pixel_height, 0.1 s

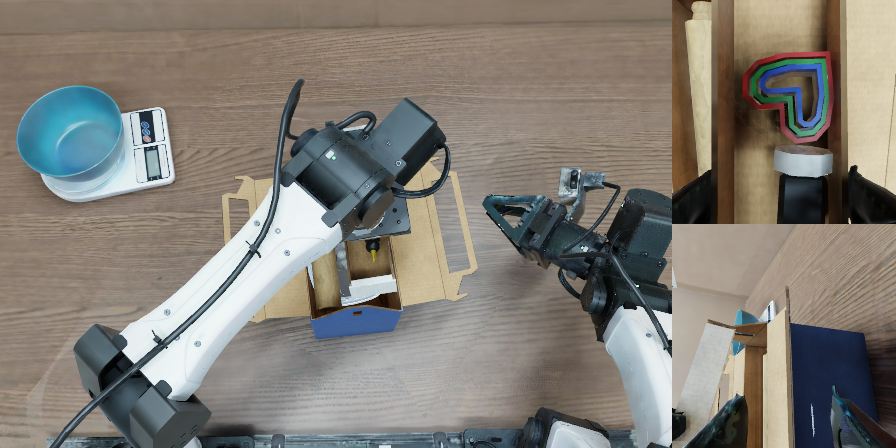R 206 710 291, -74 29 60, 39 92 4, 36. L 26 664 260, 8 97 25, 99 -11 13, 54. Camera 900, -1 93 36, 100 1 0

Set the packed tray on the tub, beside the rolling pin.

R495209190500500500499 L359222228496501500496
